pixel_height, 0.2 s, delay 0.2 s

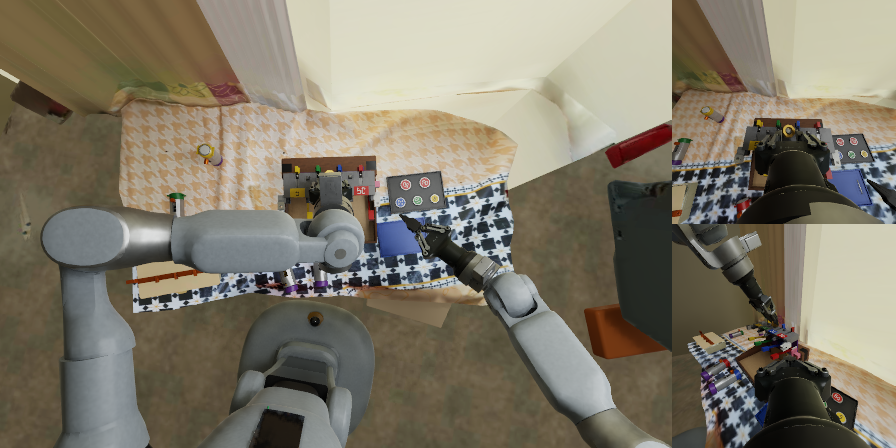R 160 899 114, -70 34 63, 67 1 74, 0. L -16 874 204, -4 84 55, 100 1 6, 32. Camera 1082, 0 99 11, 100 0 0

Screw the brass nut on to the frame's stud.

R402216187501500500500 L328178207500536500493
